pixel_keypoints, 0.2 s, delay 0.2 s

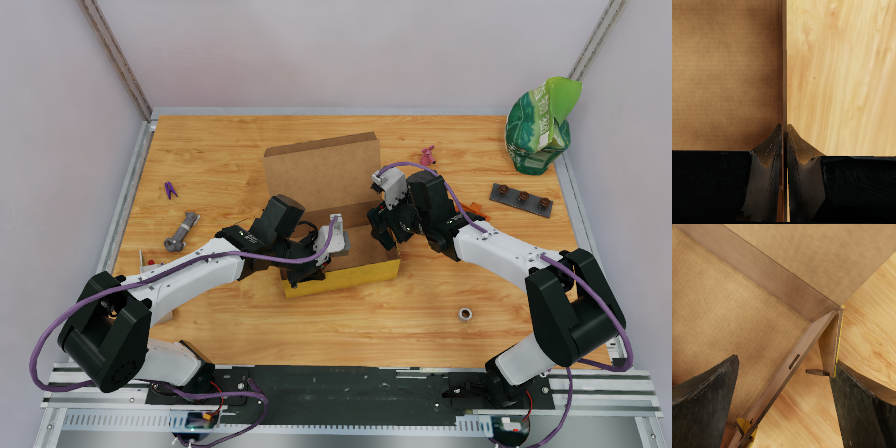R 111 0 1001, -54 -15 83, 70 -63 35, 73. L -29 108 939, 71 27 65, 17 83 -54, 3. Camera 956, -1 -50 -87

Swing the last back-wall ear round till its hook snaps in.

R586513498536518499561482497 L441558500487581502485571498
